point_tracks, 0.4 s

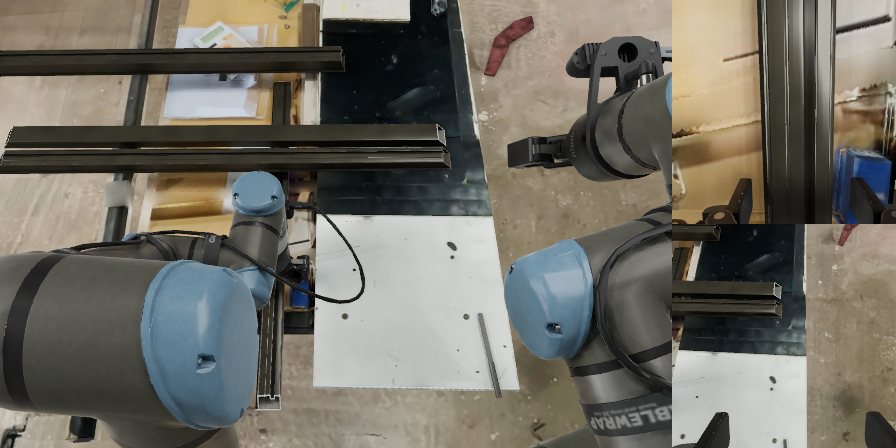R 269 -80 697, -2 0 100, 100 -4 2, 88. L -118 117 1094, 0 51 86, 100 -1 0, 67. Camera 1052, 0 -48 -88
0: (604.0, 144.9, 0.577)
1: (512.4, 160.4, 0.696)
2: (599.7, 157.1, 0.698)
10: (268.2, 255.9, 0.991)
11: (297.4, 284.6, 1.094)
12: (251.9, 284.9, 1.094)

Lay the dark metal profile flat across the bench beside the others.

10: (270.9, 200.6, 1.051)
11: (298.2, 232.8, 1.154)
12: (255.0, 233.1, 1.154)
